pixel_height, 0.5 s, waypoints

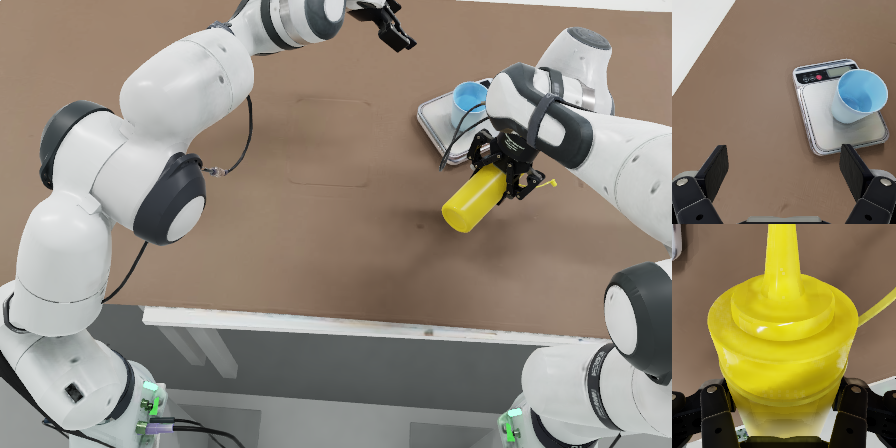R 283 1062 567, -26 94 -23, 71 3 -70, 63. L 132 947 850, 62 77 17, 26 0 -96, 88. Camera 1162, 0 91 42, 100 0 0

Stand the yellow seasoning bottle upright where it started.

R497179149499502497460 L405028215
